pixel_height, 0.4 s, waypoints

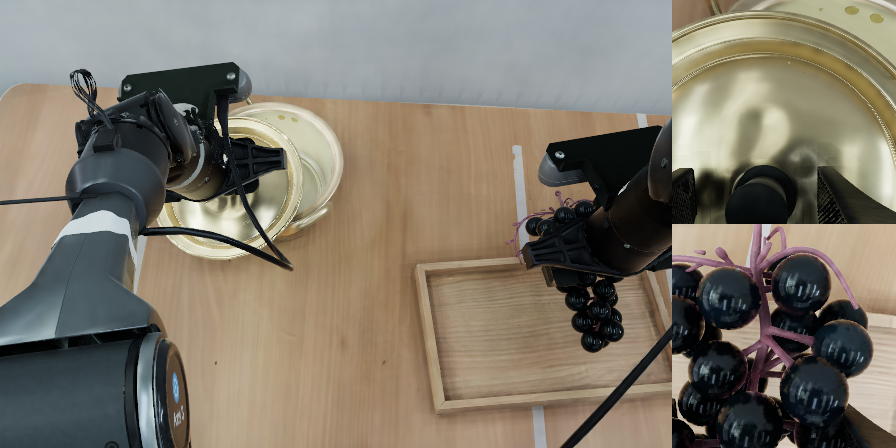R 242 604 269, -4 99 11, 98 2 18, 65. L -120 612 375, 12 91 41, 99 -15 3, 53. Camera 707, 0 89 46, 100 0 0

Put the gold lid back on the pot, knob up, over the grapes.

R585265103500501499490 L222177094500500500477
